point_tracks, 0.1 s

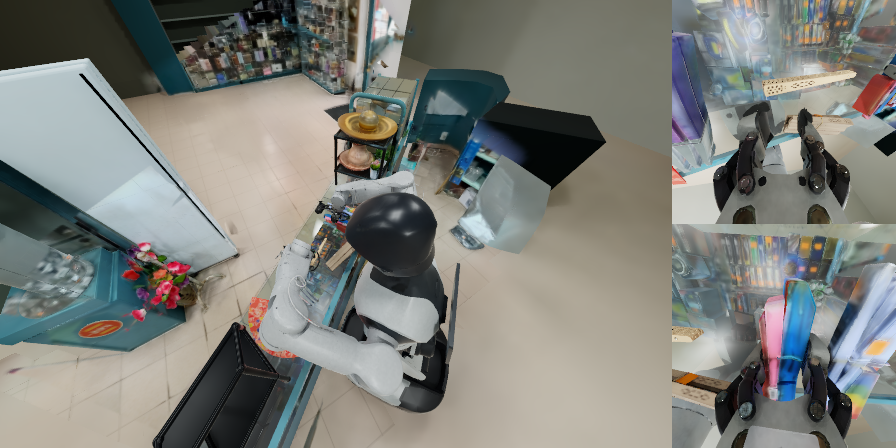R -7 -14 1276, -15 54 83, 35 -75 56, 46. L -127 190 1053, 10 29 95, 39 -89 23, 36. Camera 1041, -1 -60 -80
0: (337.8, 210.2, 1.177)
1: (332.9, 225.7, 1.258)
2: (336.7, 217.9, 1.294)
10: (305.7, 257.9, 0.939)
11: (313.5, 255.9, 1.060)
12: (308.9, 266.1, 1.047)

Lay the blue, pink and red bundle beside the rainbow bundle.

0: (337.7, 210.1, 1.177)
1: (332.1, 227.0, 1.252)
2: (337.2, 216.4, 1.301)
